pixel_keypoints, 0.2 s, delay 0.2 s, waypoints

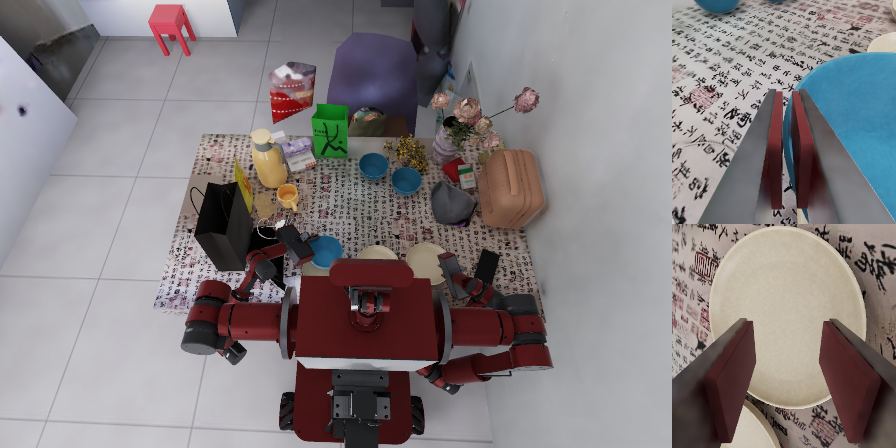R 417 179 1331, -1 -5 100, 35 94 5, 33. L -82 55 1389, 71 -22 67, 58 73 -37, 4. Camera 1375, -2 -46 -89

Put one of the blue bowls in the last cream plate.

R617578500604558500610581500 L456537499481528500479524496
